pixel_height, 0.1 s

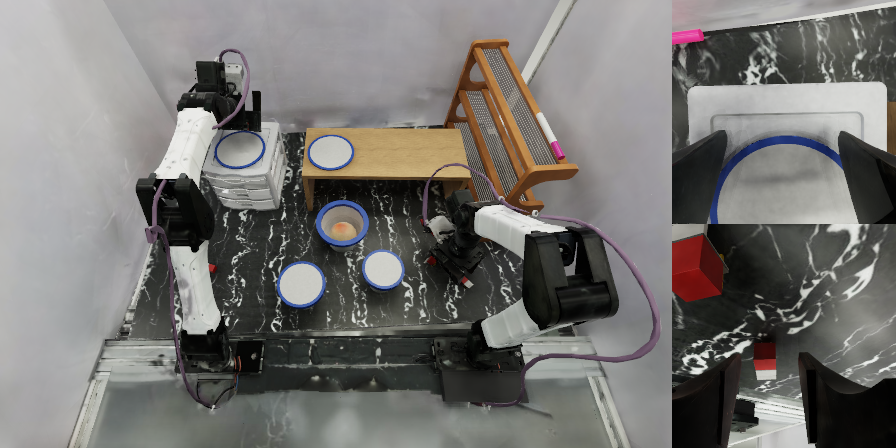R 313 817 325, 4 100 -1, 79 -2 62, 46. L -276 641 706, 6 67 74, 100 0 -8, 88. Camera 846, -2 86 51, 100 2 0

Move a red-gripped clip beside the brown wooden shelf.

R461277019496501500501 L245129186497500500499
